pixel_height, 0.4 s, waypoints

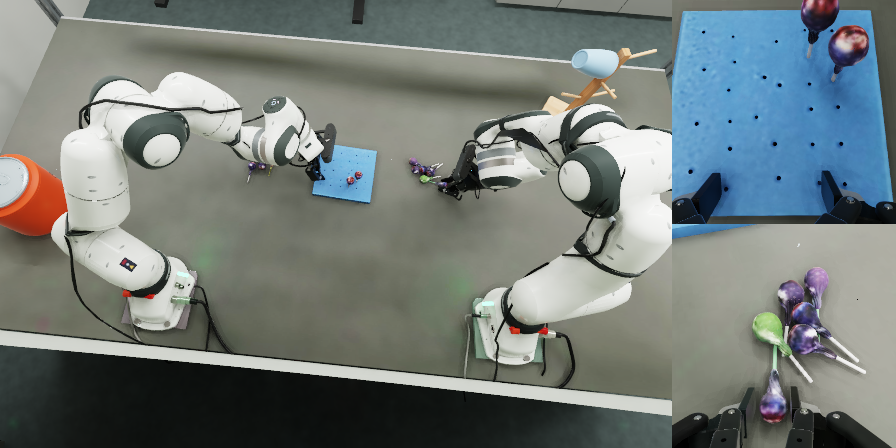R 387 1191 573, -50 84 21, 39 0 92, 33. L -21 1188 634, 37 93 -5, -14 0 -99, 85. Camera 1206, 2 94 34, 100 -2 0

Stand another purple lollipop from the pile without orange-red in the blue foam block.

R444185013499501500467 L324168018500500500499
